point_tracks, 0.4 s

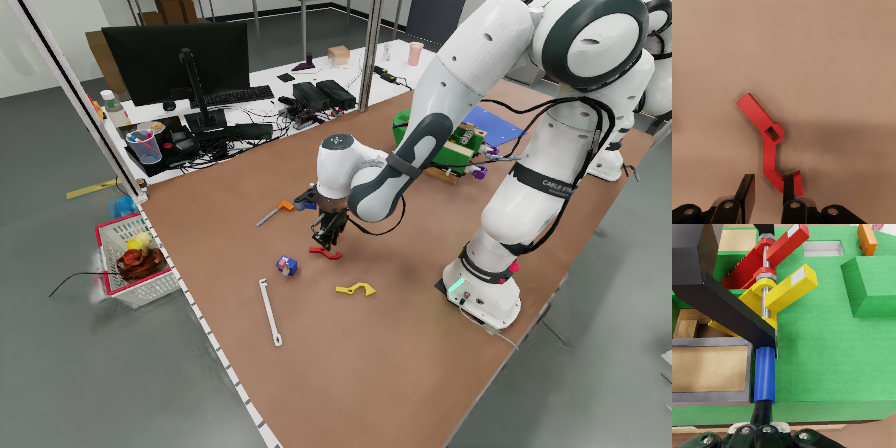R 519 -487 1288, -44 88 17, -81 -47 35, 0. L -17 61 875, -6 67 74, 63 -55 55, 24. Camera 752, 7 -67 -74
0: (466.5, 88.8, 1.267)
1: (454.6, 115.4, 1.284)
2: (450.4, 113.9, 1.291)
10: (332.5, 217.0, 0.786)
11: (334.9, 239.9, 0.887)
12: (325.7, 248.3, 0.863)

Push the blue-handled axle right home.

0: (470.9, 80.4, 1.257)
1: (459.0, 107.4, 1.273)
2: (454.7, 105.9, 1.280)
10: (329.6, 224.6, 0.813)
11: (332.3, 246.3, 0.914)
12: (322.8, 254.4, 0.890)
